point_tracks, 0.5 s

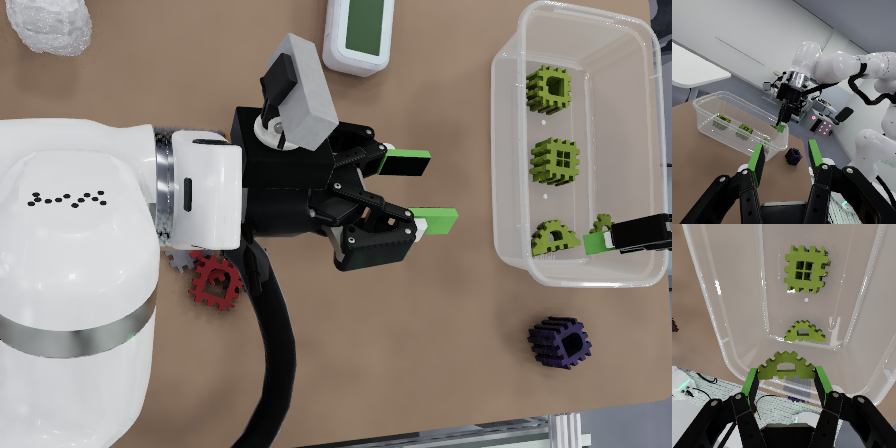R 317 24 777, -63 20 75, 77 3 64, 73. L 76 -27 546, 93 0 36, 23 76 -60, 60. Camera 721, 36 -8 -93
0: (716.6, 223.9, 0.687)
1: (586.8, 244.5, 0.747)
2: (627.1, 245.2, 0.806)
10: (288.9, 188.6, 0.503)
11: (445.0, 228.8, 0.522)
12: (414.2, 157.4, 0.570)

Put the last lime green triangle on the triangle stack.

0: (675.8, 226.8, 0.696)
1: (575.4, 248.6, 0.794)
2: (607.5, 242.7, 0.815)
10: (280.6, 189.6, 0.499)
11: (437.8, 230.4, 0.519)
12: (407.7, 158.8, 0.567)
